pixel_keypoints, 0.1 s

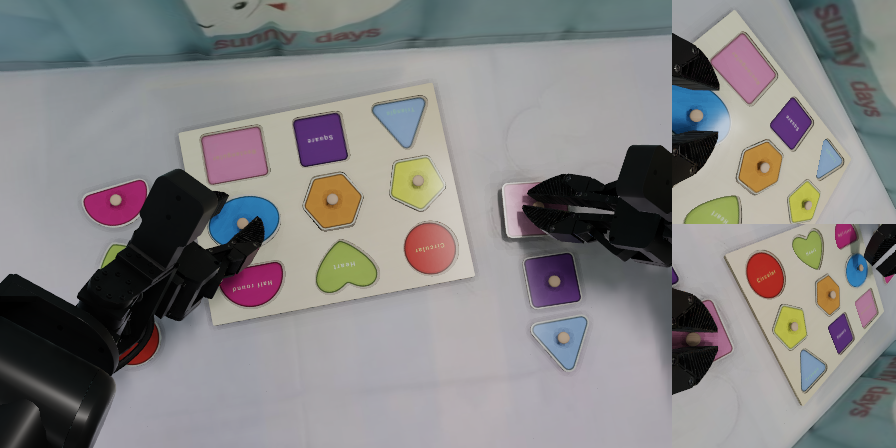R 220 -21 935, -65 -11 75, 35 -92 16, 12. L -109 -6 922, 38 -37 85, 81 58 -11, 37. Camera 952, 0 -18 -98

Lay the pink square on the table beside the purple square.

R803493507699489507706464505 L342559504424516503379466503
